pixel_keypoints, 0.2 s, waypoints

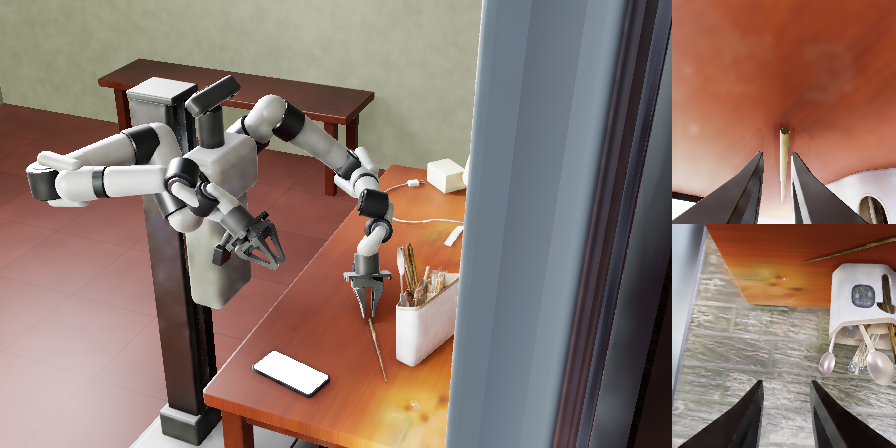R -120 74 1680, 70 72 1, 39 -38 84, 29. L 75 202 1912, 4 100 7, 99 -5 11, 18. Base. Camera 1133, 0 -87 -49

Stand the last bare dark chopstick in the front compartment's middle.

R400491500434563499447546502 L531556499541632499522634499 B500500500
